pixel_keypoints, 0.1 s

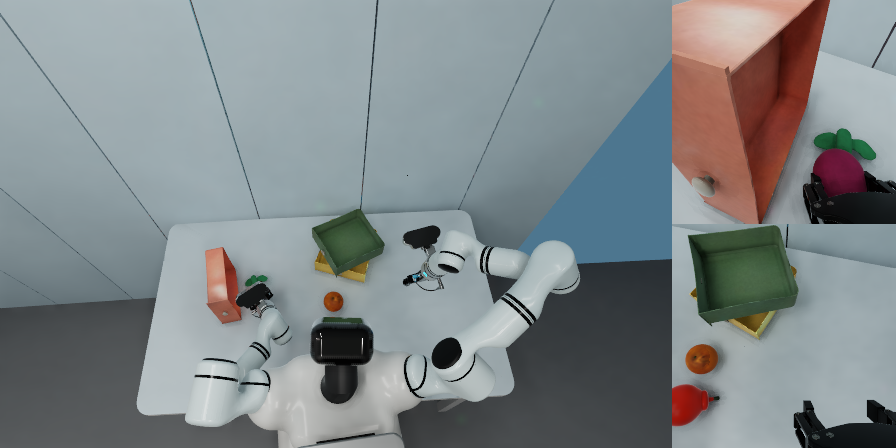R 246 167 1208, -5 31 95, 97 -22 13, 62. L -275 249 1417, -35 -13 93, 81 -54 23, 50. Camera 1371, -1 -52 -85

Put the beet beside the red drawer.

R593571500 L428621503425602500418610506
